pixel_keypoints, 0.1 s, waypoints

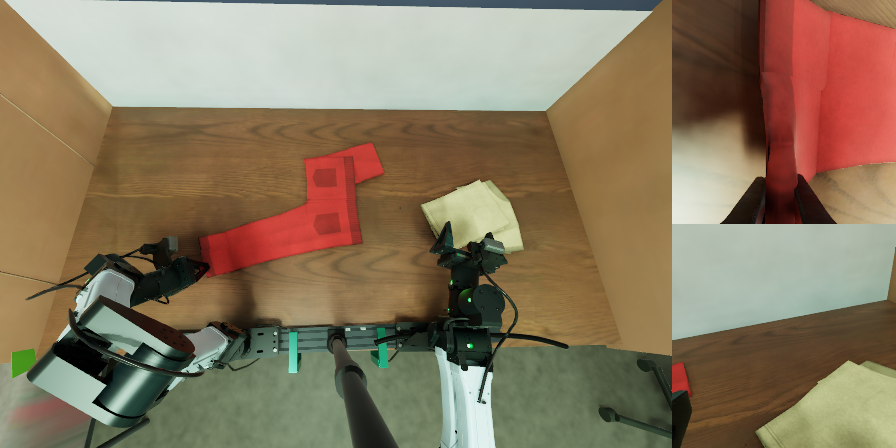R 307 21 625, 21 -89 41, 96 26 8, 99. L -355 116 711, 32 -11 94, 81 -47 -34, 12. Camera 785, 4 -32 -95

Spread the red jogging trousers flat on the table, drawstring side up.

R630588499 L326586502371562504366568499
